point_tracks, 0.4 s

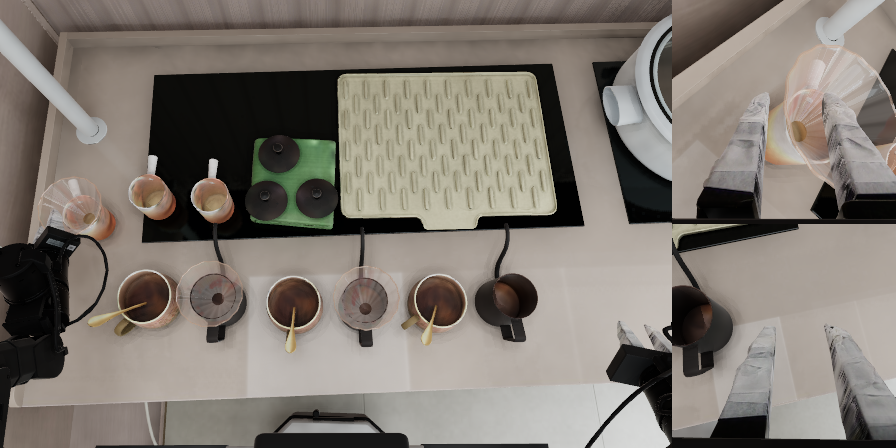R 397 139 655, 14 -50 86, 98 19 -5, 34. L -450 2 777, -36 -65 67, 68 -68 -29, 33. Camera 853, 1 -30 -95
0: (679.3, 403.1, 0.552)
1: (617.3, 325.5, 0.656)
2: (658.9, 333.8, 0.653)
10: (45.4, 281.3, 0.697)
11: (56.1, 213.6, 0.769)
12: (38.7, 236.7, 0.785)

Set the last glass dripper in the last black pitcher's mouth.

0: (679.1, 403.0, 0.552)
1: (617.0, 325.4, 0.656)
2: (659.0, 333.8, 0.654)
10: (46.9, 275.8, 0.708)
11: (52.2, 217.3, 0.786)
12: (45.7, 225.9, 0.791)
